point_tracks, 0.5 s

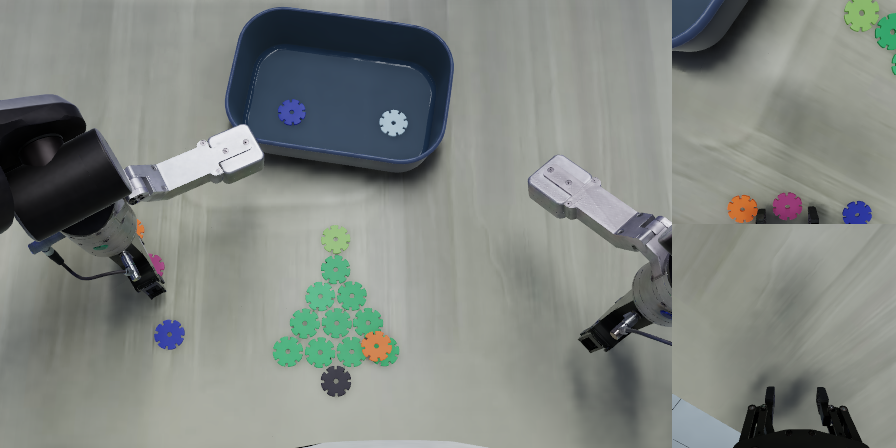R 274 96 783, 0 28 96, 77 -62 18, 42. L -209 40 852, 1 28 96, 50 83 -24, 43. Camera 858, -1 -28 -96
0: (657.9, 296.9, 0.668)
1: (588.7, 340.2, 0.778)
2: (632.9, 300.0, 0.789)
10: (111.7, 231.9, 0.737)
11: (155.7, 286.1, 0.844)
12: (130.2, 237.1, 0.860)

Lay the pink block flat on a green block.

0: (657.9, 297.1, 0.668)
1: (588.7, 340.4, 0.778)
2: (632.9, 300.1, 0.789)
10: (116.2, 238.1, 0.752)
11: (158.6, 290.6, 0.859)
12: (133.6, 242.0, 0.875)
